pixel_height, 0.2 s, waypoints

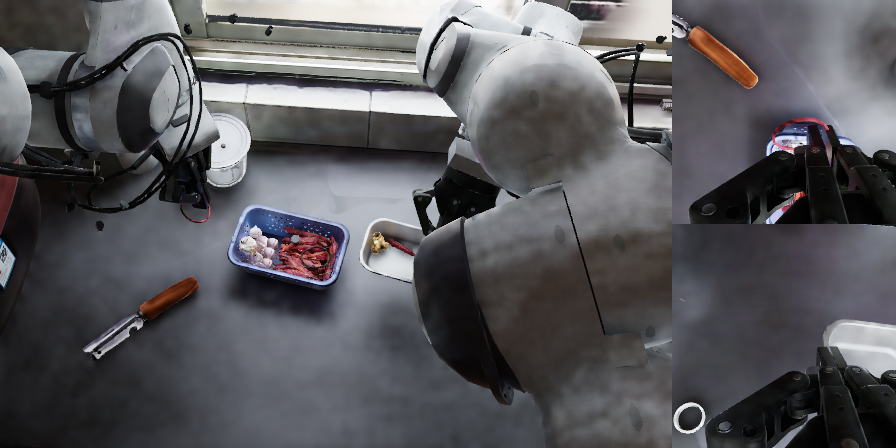R 131 863 424, -36 71 -60, -93 -25 27, 3. L -185 835 504, 8 99 -12, 22 10 97, 6. Camera 966, 0 87 49, 100 0 0

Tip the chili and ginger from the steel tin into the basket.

R409249113508518496497 L182201130500502496494
